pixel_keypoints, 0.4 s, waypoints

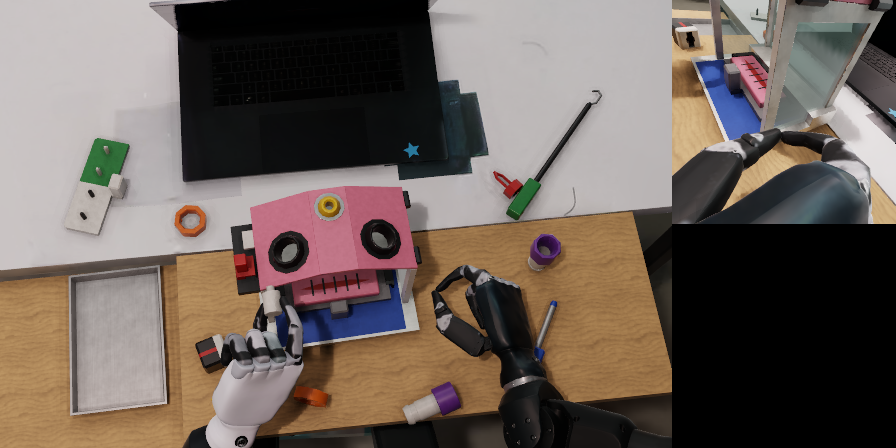R 124 81 1105, -84 -27 47, 38 -91 16, 0, tips 10 98 159, 10 127 172, -5 100 117, -19 108 113, -38 117 111. L -70 94 994, 4 -93 36, 64 -26 -73, 26, tips 10 102 158, 11 154 161, 26 112 111, 34 109 111, 57 108 108. Camera 1117, 0 -37 -93

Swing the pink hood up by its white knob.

R687642500t500500500 L431779492447614496428624489t500502500i500497499
